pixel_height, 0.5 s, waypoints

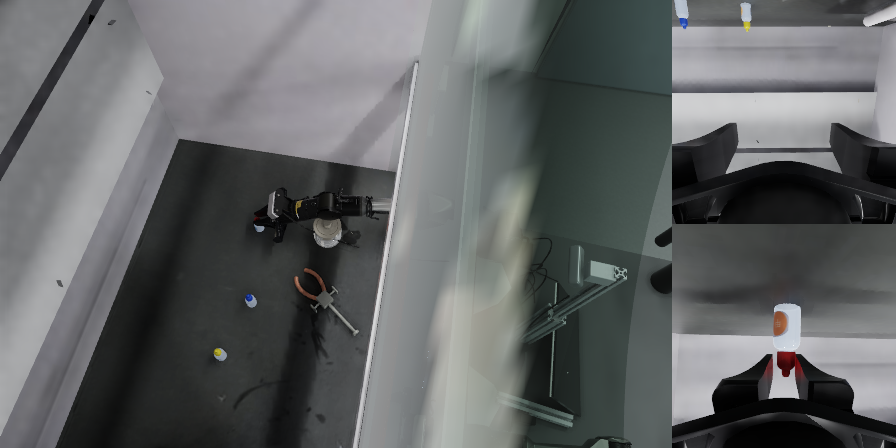R -222 1234 610, -91 42 4, -4 1 -100, 22. L 71 1085 59, -98 8 18, -18 0 -98, 86. Camera 1295, 0 90 43, 100 0 0

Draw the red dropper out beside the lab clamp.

R259218067499500501490
